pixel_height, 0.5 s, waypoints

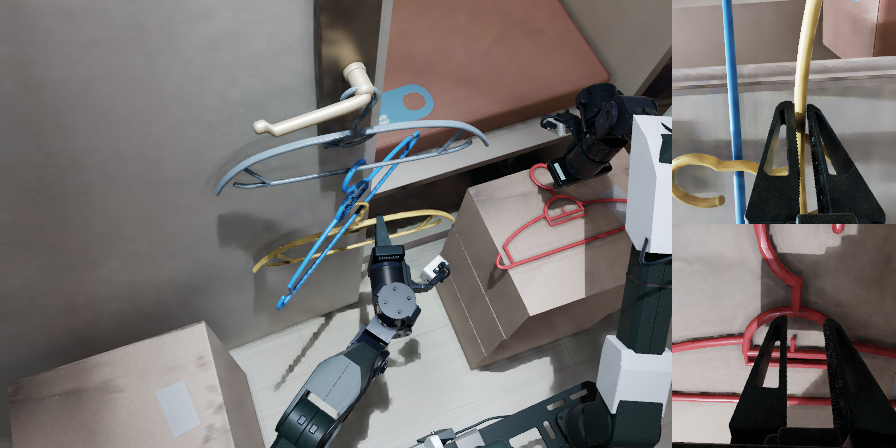R 443 976 539, -2 100 8, 95 0 31, 21. L 77 916 424, -9 0 100, -4 100 0, 6. Camera 1119, 0 91 42, 100 0 0

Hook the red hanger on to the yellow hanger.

R554192105484500496497 L379234167499501501494
